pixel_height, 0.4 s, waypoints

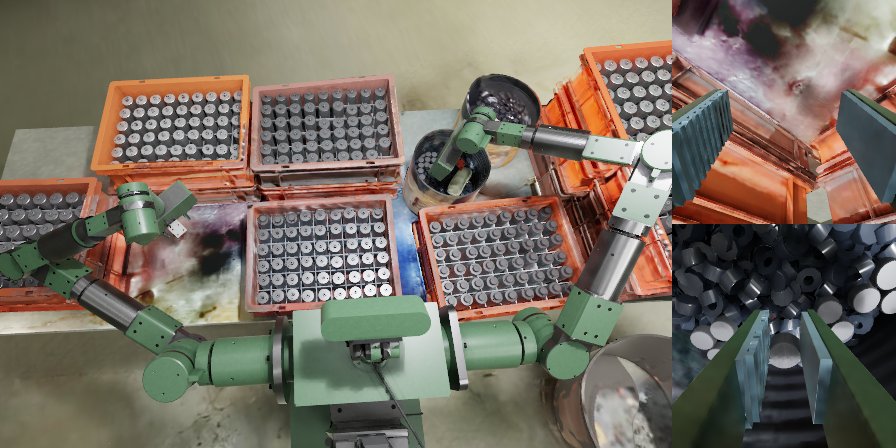R 287 1005 555, -14 99 9, -54 0 -84, 17. L -410 888 335, -15 98 15, -69 0 -72, 59. Camera 1128, -1 94 35, 100 1 0

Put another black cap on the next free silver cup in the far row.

R439169213501511501483 L176224239500500500501
